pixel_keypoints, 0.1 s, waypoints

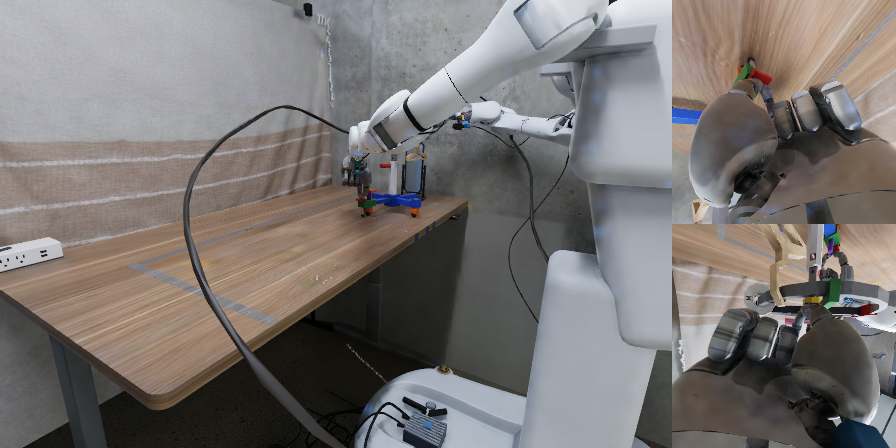R 294 -342 1360, -63 78 1, 70 57 -42, 0, tips -41 -157 227, -41 -161 226, -20 -142 134, 1 -143 131, 21 -149 123. L 94 -94 1310, 0 96 27, -47 -24 85, 0, tips -57 161 212, -58 167 214, -32 149 122, -11 151 120, 9 157 112. Camera 329, 0 -96 -27

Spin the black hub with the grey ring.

R601325494579361493583364493t500500500 L527410501525460500528462500t500500500i500500500
